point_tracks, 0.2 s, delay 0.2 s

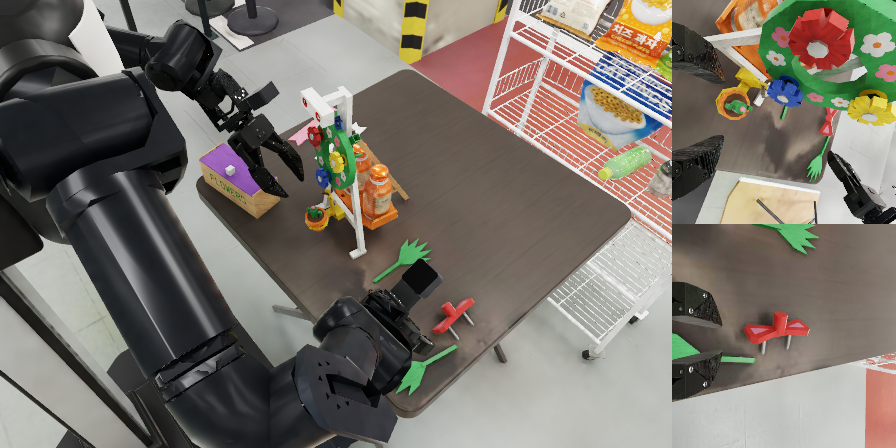R 163 215 996, 49 28 82, 58 60 -55, 27. L -90 -77 1111, 59 74 31, -49 64 -59, 62. Camera 820, 0 -63 -78
0: (396.5, 329.1, 0.897)
1: (413.2, 327.8, 1.008)
2: (429.5, 345.4, 0.983)
10: (257.7, 143.3, 1.074)
11: (283.0, 199.5, 1.086)
12: (303.8, 176.7, 1.135)

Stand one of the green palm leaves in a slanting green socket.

0: (417.2, 337.2, 0.891)
1: (429.7, 338.1, 1.003)
2: (444.3, 357.8, 0.977)
10: (257.7, 143.3, 1.074)
11: (283.0, 199.5, 1.086)
12: (303.8, 176.6, 1.135)
